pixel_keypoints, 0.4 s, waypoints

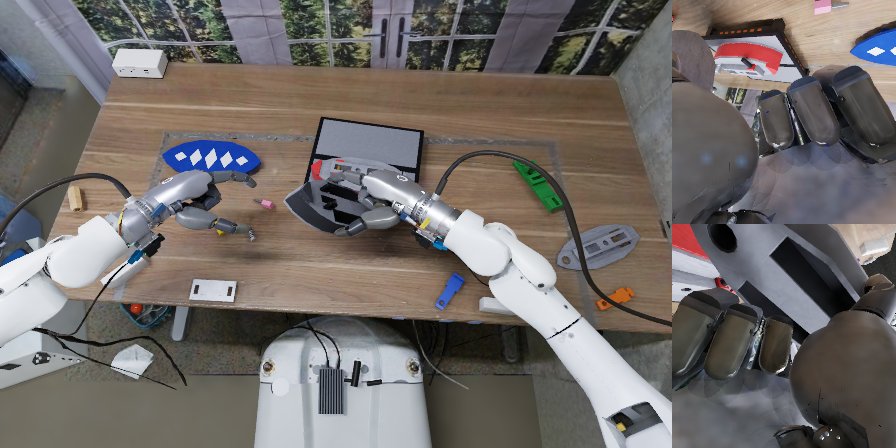R 7 -24 759, -71 39 59, 18 91 -39, 88, tips -80 -115 227, -85 -223 225, -31 -144 132, -12 -150 120, 3 -158 114. L -176 -25 739, 68 37 63, 1 -87 50, 81, tips -80 119 223, -83 218 221, -29 146 128, -12 151 121, 5 160 111. Camera 855, -2 -42 -91

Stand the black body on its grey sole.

R532464503499486523504529544 L337427510379455535372515533
